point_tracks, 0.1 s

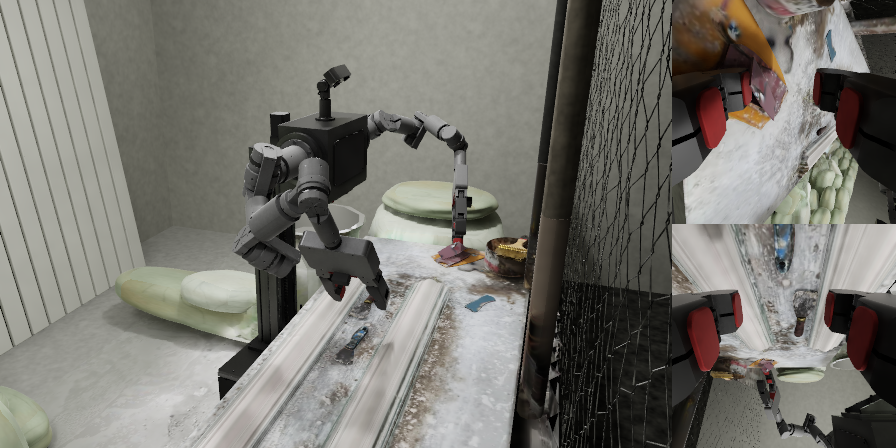R 67 197 1594, 25 54 80, -91 -14 38, 106. L 445 55 2140, -13 82 -56, -13 -57 -81, 88. Base. Head 8 52. Camera 853, 0 -94 -34
0: (350.5, 276.3, 1.497)
1: (382.9, 301.7, 1.570)
2: (339.4, 292.9, 1.618)
10: (459.4, 212.4, 2.207)
11: (459.6, 230.8, 2.096)
12: (458.5, 247.3, 2.184)
base: (0.000, 0.000, 0.000)
head: (0.138, 0.906)

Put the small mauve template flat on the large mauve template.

0: (350.6, 276.3, 1.497)
1: (383.0, 301.6, 1.570)
2: (339.6, 292.9, 1.618)
10: (459.5, 210.1, 2.208)
11: (459.8, 227.0, 2.090)
12: (458.4, 246.2, 2.192)
head: (0.138, 0.905)
